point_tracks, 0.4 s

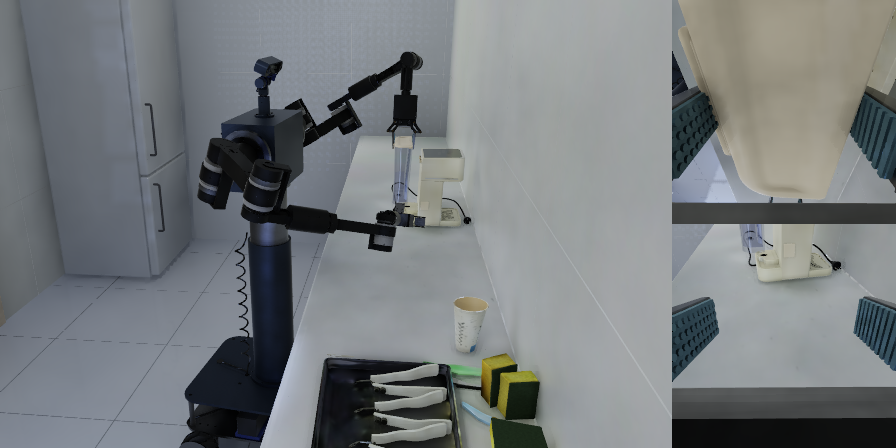R 229 -12 2033, 25 2 97, 96 10 -25, 84. L 269 -307 2428, -4 99 10, 100 5 -8, 69. Base. Camera 852, 0 -94 -34
0: (398.7, 219.7, 1.917)
1: (388.9, 219.0, 2.047)
2: (419.7, 222.0, 2.020)
10: (404.7, 117.1, 2.417)
11: (414.4, 147.8, 2.425)
12: (392.0, 147.0, 2.432)
base: (0.000, 0.000, 0.000)

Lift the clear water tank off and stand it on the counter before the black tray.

0: (398.7, 219.7, 1.917)
1: (388.9, 219.1, 2.046)
2: (419.7, 222.1, 2.020)
10: (404.7, 117.1, 2.417)
11: (409.2, 147.6, 2.426)
12: (397.2, 147.2, 2.431)
base: (0.002, -0.020, 0.000)
